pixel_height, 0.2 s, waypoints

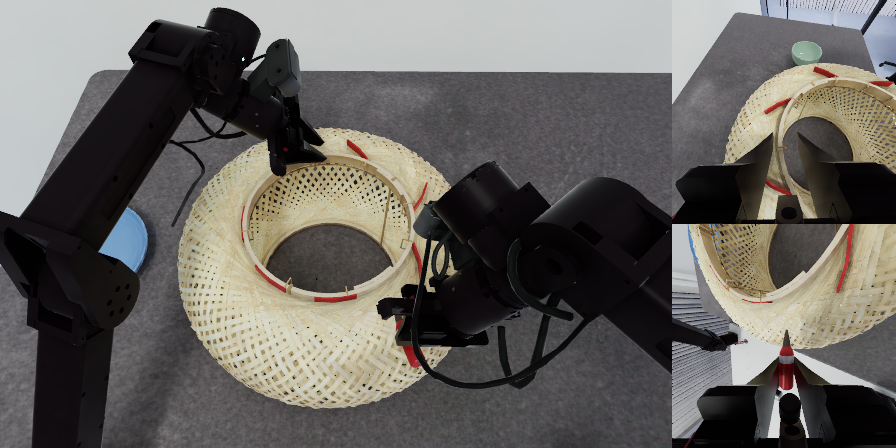R 83 484 164, -46 89 -6, 88 46 15, 17. L -24 493 444, 71 70 7, 13 -3 -99, 30. Camera 700, 1 84 54, 100 -1 0

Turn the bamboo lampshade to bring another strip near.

R412356218491497501483 L308146214502484502501
